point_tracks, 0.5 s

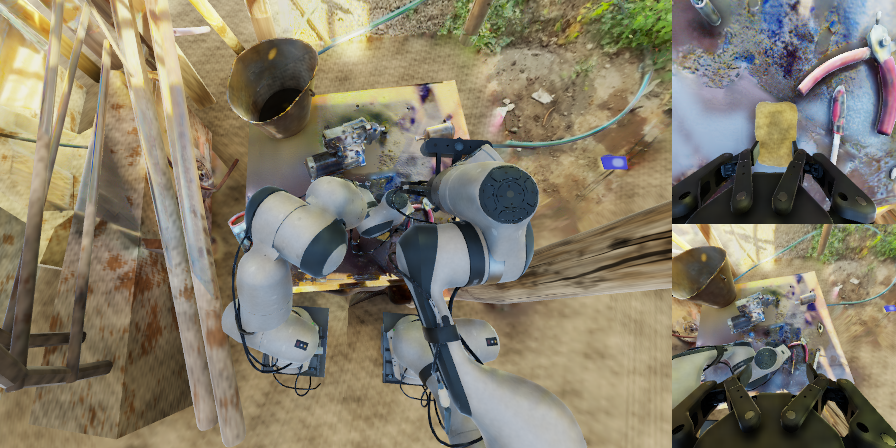R 225 -86 677, 6 -15 99, 100 7 -5, 89. L 198 30 1157, 5 29 96, 98 18 -11, 54. Camera 1136, -3 -33 -94
0: (444.6, 190.2, 0.559)
1: (405.9, 187.1, 0.680)
2: (451.1, 190.0, 0.675)
10: (387.1, 222.8, 1.042)
11: (392.5, 232.9, 1.153)
12: (374.8, 229.6, 1.161)

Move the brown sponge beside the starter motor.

0: (444.7, 190.2, 0.559)
1: (405.9, 187.1, 0.680)
2: (451.1, 190.0, 0.675)
10: (352.6, 195.7, 1.041)
11: (356.1, 208.0, 1.154)
12: (348.1, 206.4, 1.157)
